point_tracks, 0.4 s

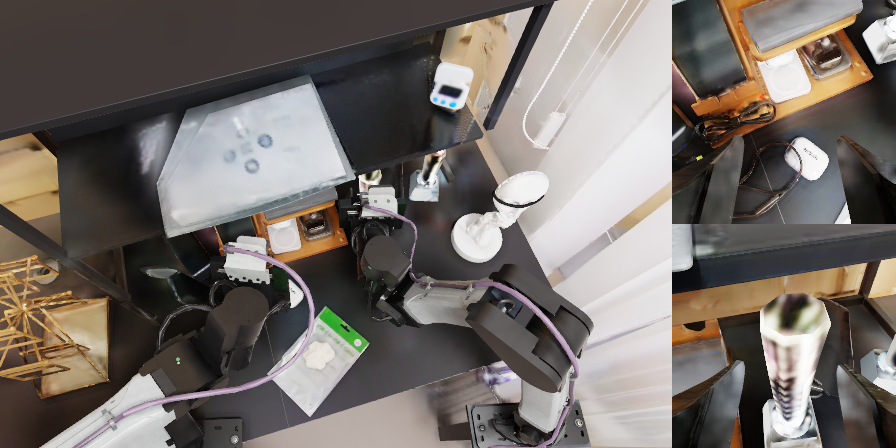R 63 -61 861, -2 -92 39, 100 -3 -1, 65. L -126 78 765, 11 -67 73, 99 10 -5, 65. Camera 907, -2 -44 -90
0: (371.9, 251.1, 0.814)
1: (346.7, 193.1, 0.861)
2: (390.8, 191.8, 0.860)
10: (244.7, 328.5, 0.678)
11: (287.0, 272.0, 0.763)
12: (238.4, 266.7, 0.768)

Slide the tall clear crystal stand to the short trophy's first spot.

0: (374.3, 286.9, 0.782)
1: (348.8, 227.8, 0.843)
2: (393.9, 227.0, 0.841)
10: (244.7, 328.5, 0.678)
11: (286.9, 272.0, 0.763)
12: (238.4, 266.8, 0.768)
